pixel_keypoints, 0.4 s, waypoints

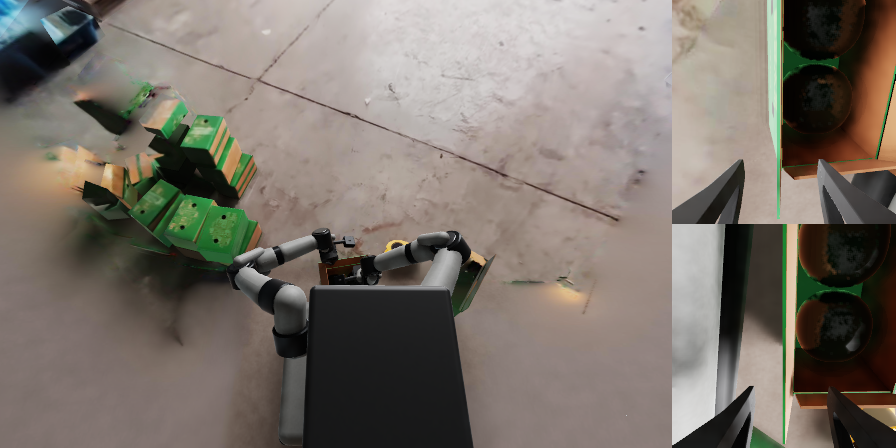R 99 238 1323, -5 45 89, -17 -88 44, 45. L -22 141 1379, 15 58 80, 18 78 -60, 45. Camera 1484, -1 -47 -88

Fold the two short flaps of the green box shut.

R528578524526603524522583520 L492534520497565522495549516
